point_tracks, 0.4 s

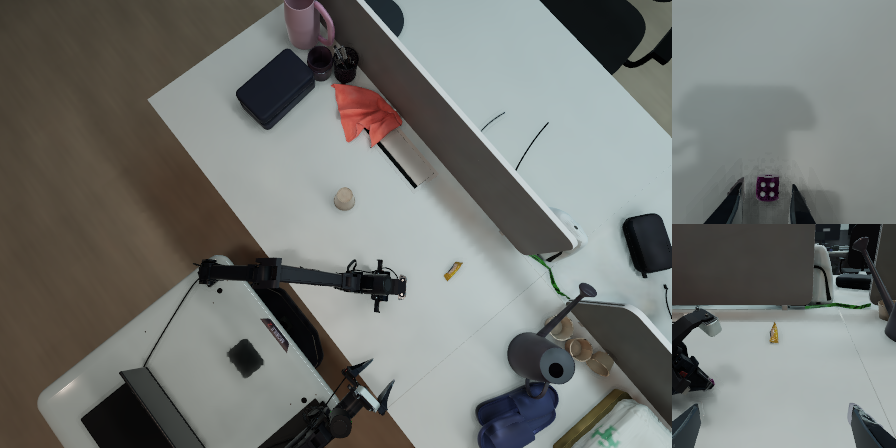R 134 445 1174, 71 -69 14, 70 71 -6, 88. L 182 216 1348, 58 18 79, -10 98 -15, 27. Camera 1383, 0 -15 -99
0: (352.6, 402.8, 1.157)
1: (368.1, 359.4, 1.177)
2: (393.6, 385.8, 1.171)
10: (371.2, 284.9, 1.253)
11: (388.4, 293.8, 1.345)
12: (389.5, 280.1, 1.352)

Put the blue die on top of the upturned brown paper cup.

10: (360.1, 284.8, 1.205)
11: (376.7, 292.9, 1.302)
12: (377.0, 278.7, 1.309)
